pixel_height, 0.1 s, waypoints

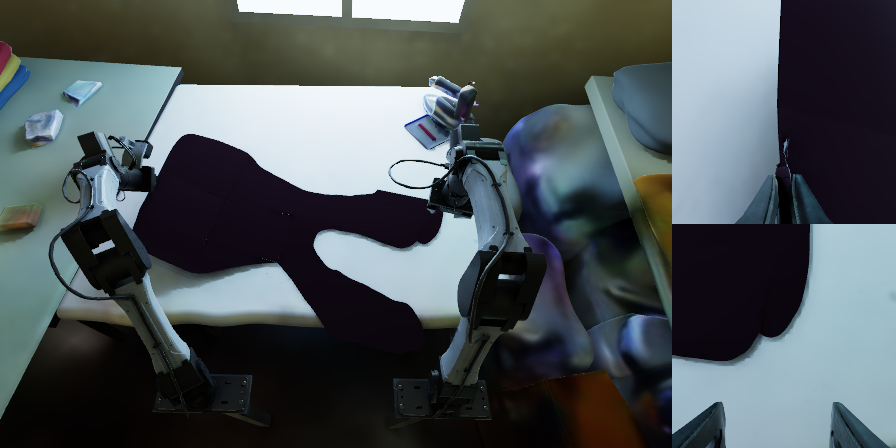R 258 741 494, 1 98 18, 96 4 -26, 52. L -515 810 647, 11 80 59, 99 -4 -12, 9. Camera 917, 0 85 53, 100 0 0

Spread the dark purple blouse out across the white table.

R439209153498504501487 L152182086505503503491
